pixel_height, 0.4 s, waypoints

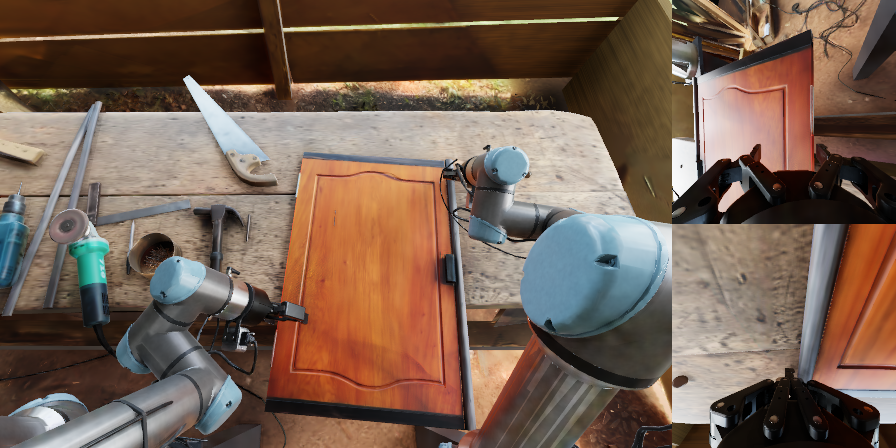R 348 792 540, 5 86 50, -100 0 10, 0. L -106 777 140, 50 86 -5, -86 50 8, 88. Camera 814, 0 90 44, 100 0 0

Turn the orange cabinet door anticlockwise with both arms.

R457176021500498500500 L288321020501499500500
